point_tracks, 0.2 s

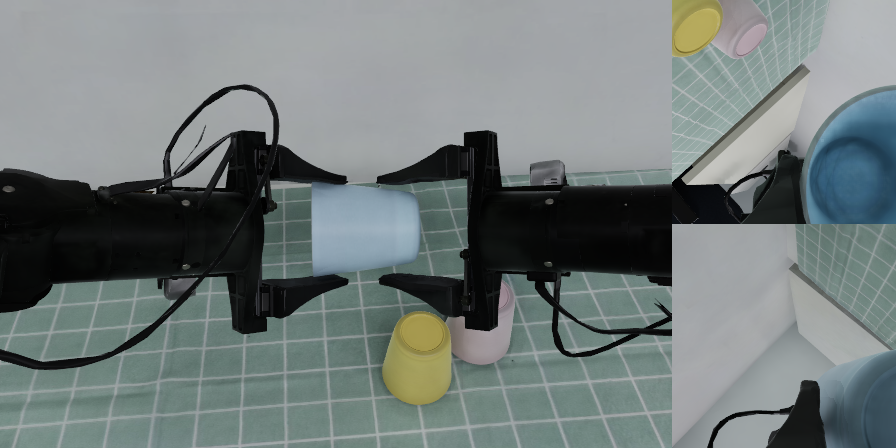R 51 6 453, -82 1 57, 2 100 2, 72. L -7 4 448, 83 -2 56, -1 -100 -2, 73. Camera 575, -3 -68 -74
0: (554.4, 231.3, 0.385)
1: (397.8, 174.0, 0.452)
2: (399.8, 288.0, 0.454)
10: (178.1, 233.7, 0.381)
11: (326.3, 170.3, 0.447)
12: (327.5, 287.5, 0.449)

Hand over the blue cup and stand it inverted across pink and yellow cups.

0: (548.5, 228.5, 0.386)
1: (392.7, 179.1, 0.453)
2: (394.9, 278.1, 0.455)
10: (178.2, 234.0, 0.381)
11: (326.5, 174.9, 0.447)
12: (327.6, 283.3, 0.449)
